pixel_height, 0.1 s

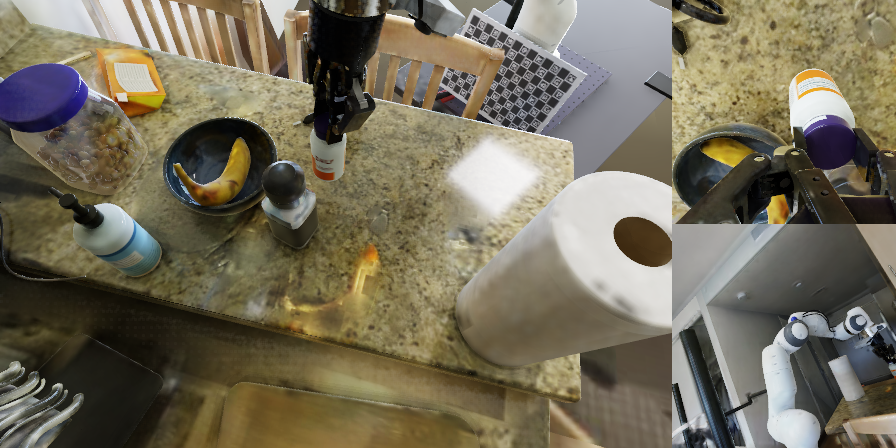R -11 372 336, -14 99 -6, 43 0 -91, 38. Camera 545, 0 89 45, 100 0 0

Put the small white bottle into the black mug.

R340064214500497498462
